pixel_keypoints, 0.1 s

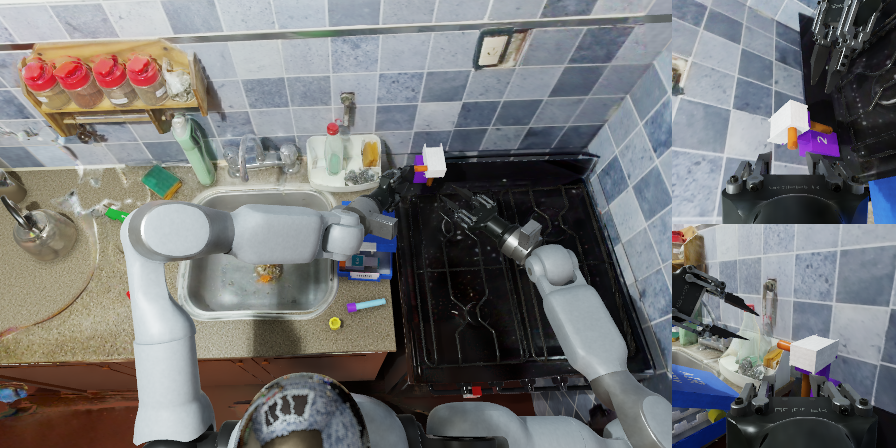R 288 -78 1128, -64 -60 49, 76 -60 25, 41. L 175 -117 1103, 57 -47 68, 2 83 55, 42. Camera 1143, -2 -43 -90

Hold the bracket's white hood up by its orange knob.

R651491508604459504623436505 L548460510571446509573413510
